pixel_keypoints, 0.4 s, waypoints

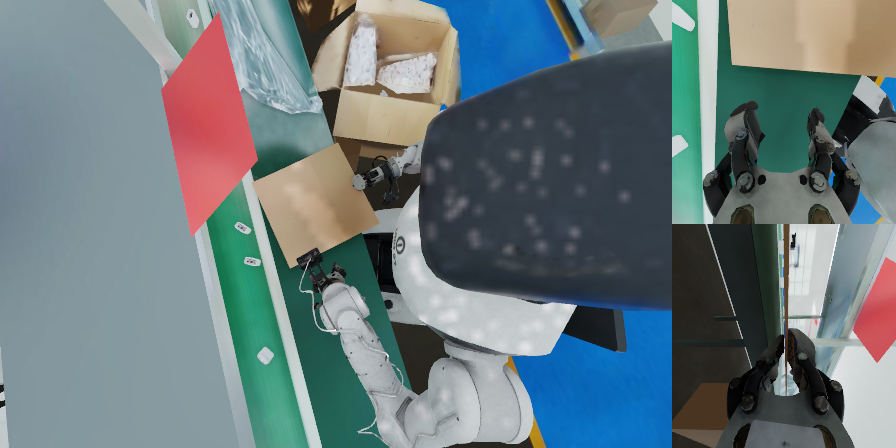R 73 -148 1015, -90 44 -7, -1 -16 -99, 3. L -34 155 853, -22 -20 95, 85 -52 9, 63. Camera 1007, 0 -16 -99

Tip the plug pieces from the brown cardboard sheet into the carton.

R544428524517450538518445509 L497595500501560500478582500
